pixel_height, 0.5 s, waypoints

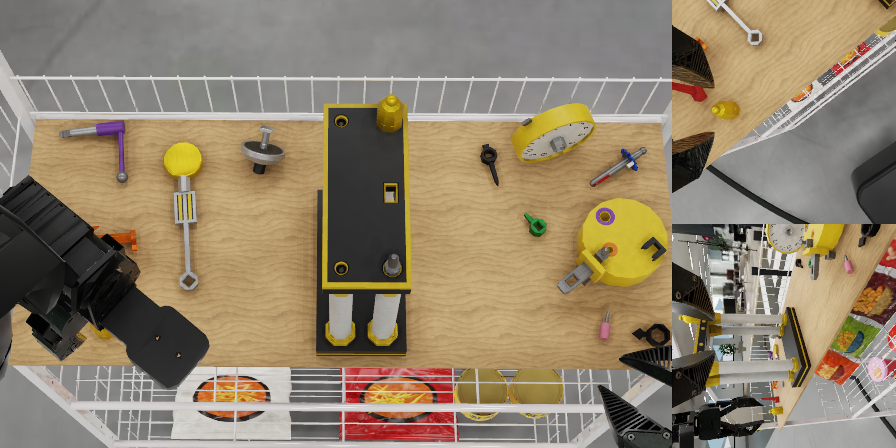R 227 837 185, -72 34 61, -65 -1 -76, 28. L -219 942 268, -9 99 8, -62 1 -78, 41. Camera 1025, 0 94 35, 100 0 0

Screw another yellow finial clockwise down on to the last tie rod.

R622379188500500500501 L103325031500502502499
